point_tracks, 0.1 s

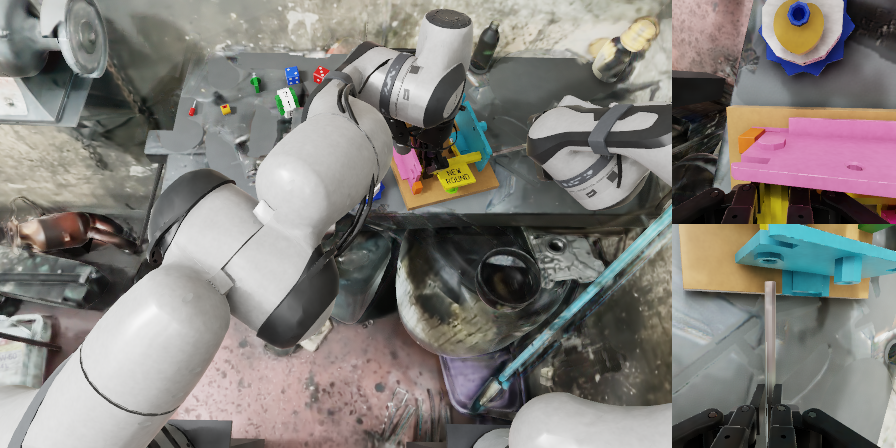R 426 -171 1013, -15 -10 98, -23 -96 -14, 10. L 189 -116 995, 6 54 84, -27 -80 54, 21. Camera 922, 1 -39 -92
0: (570.7, 140.2, 0.895)
1: (536.1, 151.1, 1.015)
2: (533.7, 137.3, 1.011)
10: (432.1, 128.3, 0.895)
11: (422.1, 161.9, 1.006)
12: (429.2, 176.3, 0.984)

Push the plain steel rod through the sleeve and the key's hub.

0: (567.6, 141.2, 0.894)
1: (533.1, 149.6, 1.013)
2: (531.5, 140.4, 1.010)
10: (432.5, 132.5, 0.893)
11: (424.0, 169.9, 0.998)
12: (427.5, 177.0, 0.987)
